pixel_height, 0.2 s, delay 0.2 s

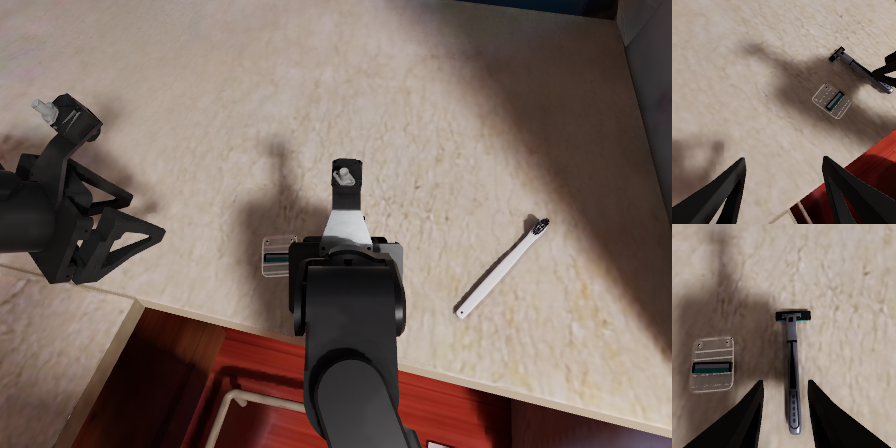R 6 410 230, -1 76 65, 100 1 0, 34. L -202 347 243, 49 72 49, 71 0 -71, 59. Camera 456, 0 83 56, 100 1 0

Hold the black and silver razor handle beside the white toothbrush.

R346260043500500498499 L135214112501500499501
